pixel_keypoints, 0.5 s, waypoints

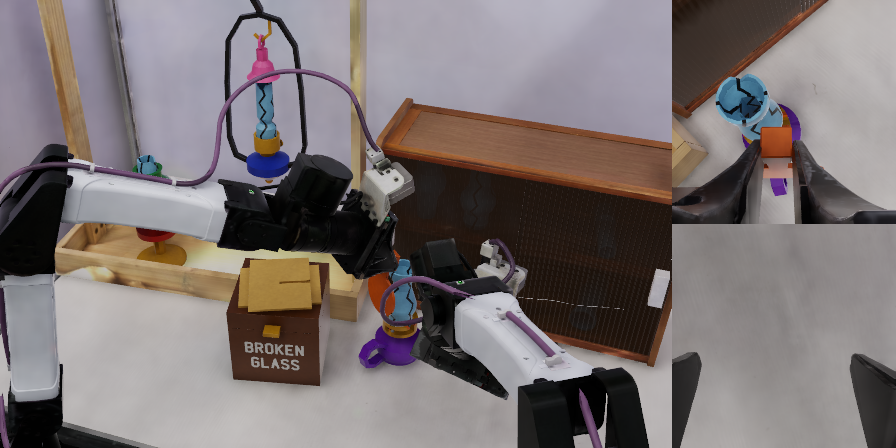R 183 200 1046, 38 29 88, 82 33 -47, 86. L 74 47 1097, 77 7 63, 49 58 -65, 15. Camera 884, 0 -83 -55

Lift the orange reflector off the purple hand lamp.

R613702500 L446548448517601446515583438
